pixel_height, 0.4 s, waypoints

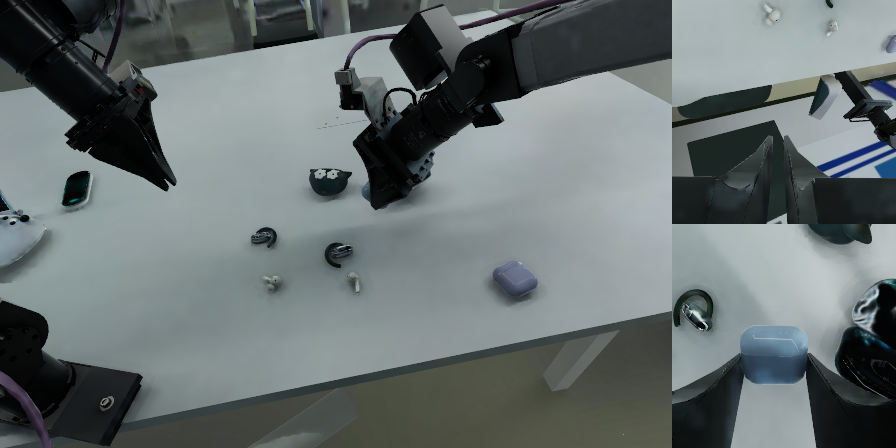R 33 357 424, -63 73 27, 48 9 87, 45. L -219 227 326, 44 90 -2, 85 -41 35, 8. Camera 427, -7 70 71, 99 10 0

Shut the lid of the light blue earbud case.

R476191076481531456483 L163176200500500500501
